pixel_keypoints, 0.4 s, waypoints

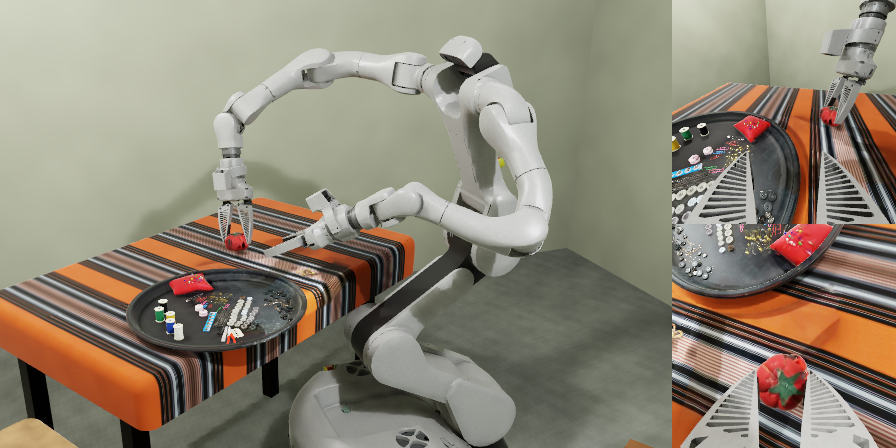R -290 45 2119, 6 100 6, -96 4 29, 62. L -150 59 1884, -81 30 51, 42 -31 85, 88. Camera 826, 0 -94 -34

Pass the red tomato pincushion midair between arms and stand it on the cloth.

R399468503414528504390530502 L479514500454522502432545498
